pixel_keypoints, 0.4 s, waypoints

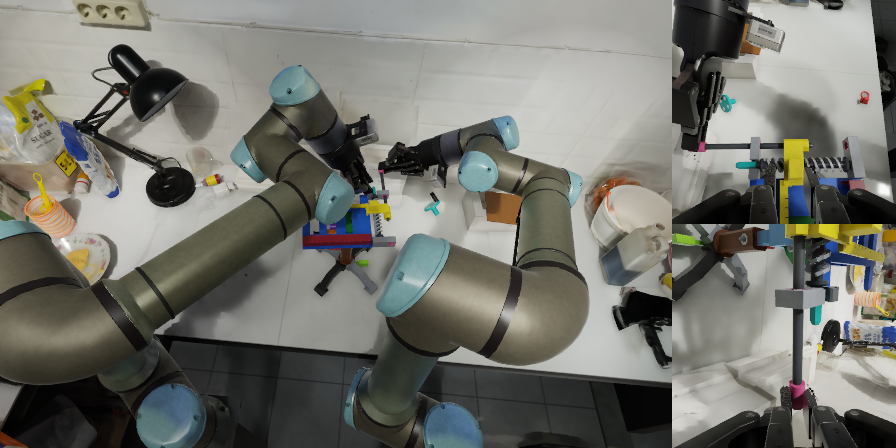R 126 -149 1030, -77 14 62, -62 -38 -68, 12. L 68 -88 886, 47 45 76, 4 85 -53, 25. Camera 1053, 2 -56 -83

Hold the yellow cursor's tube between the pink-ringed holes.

R591400498551419494547413502 L506396501531457498529429502
